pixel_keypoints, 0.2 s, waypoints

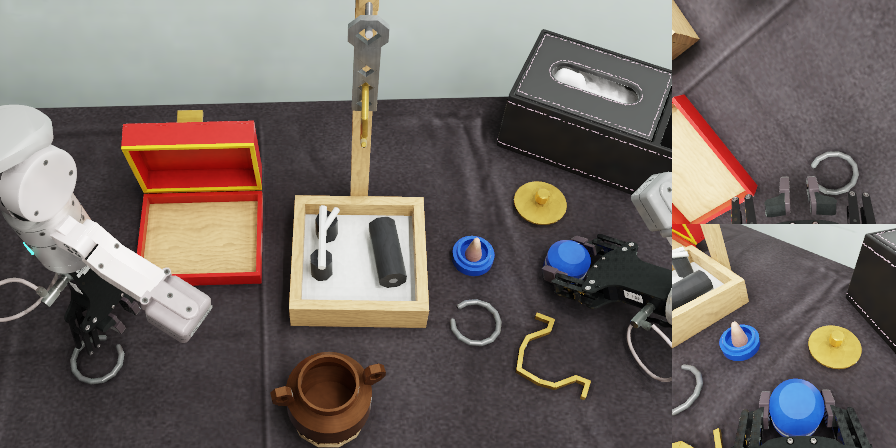R 264 41 957, -61 -24 75, 71 -58 39, 48. L -223 96 881, 12 53 84, -52 75 -41, 17. Camera 838, 0 -56 -83

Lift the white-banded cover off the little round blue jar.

R825602501723565510736546492 L240551502259662498289622501
